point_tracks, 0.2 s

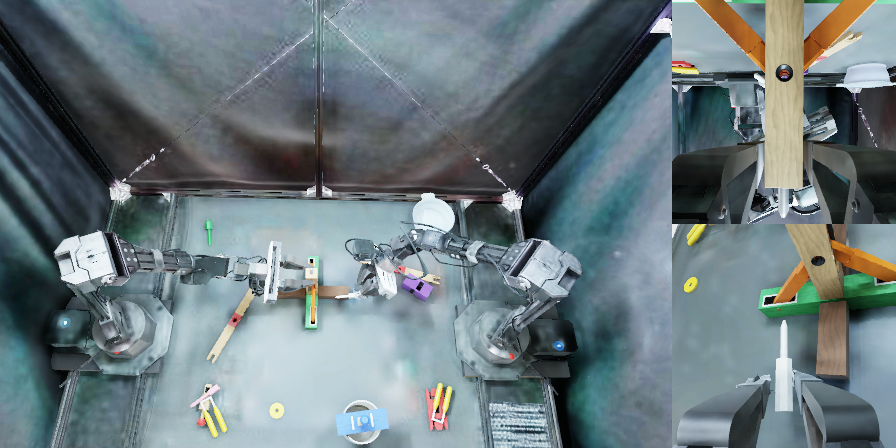R 57 175 1180, -64 63 44, -11 -64 76, 12. L -63 129 1134, 95 15 28, 1 -90 44, 25. Camera 1228, 3 -43 -90
0: (390.3, 264.6, 1.128)
1: (359.0, 296.9, 1.168)
2: (357.1, 287.5, 1.192)
10: (262.2, 270.4, 1.100)
11: (310.7, 267.5, 1.144)
12: (310.1, 284.9, 1.124)

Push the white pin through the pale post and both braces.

0: (386.3, 259.0, 1.122)
1: (352.1, 286.5, 1.170)
2: (351.6, 280.5, 1.185)
10: (262.3, 270.3, 1.100)
11: (310.6, 272.2, 1.138)
12: (310.4, 279.9, 1.130)
